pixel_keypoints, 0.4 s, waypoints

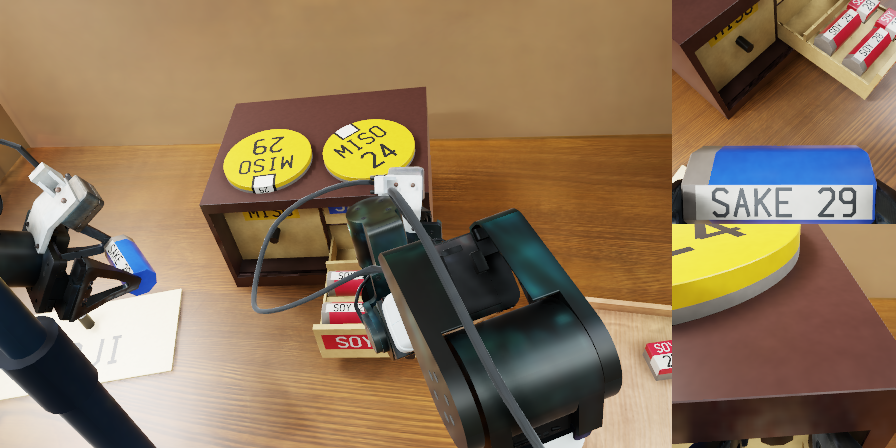R 96 -16 785, 21 -50 84, 97 1 -24, 27. L -250 45 659, 70 8 71, 58 50 -64, 76. Camera 700, -16 -69 -71

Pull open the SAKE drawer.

R559552506554480505585480507 L165553499290578520274540480
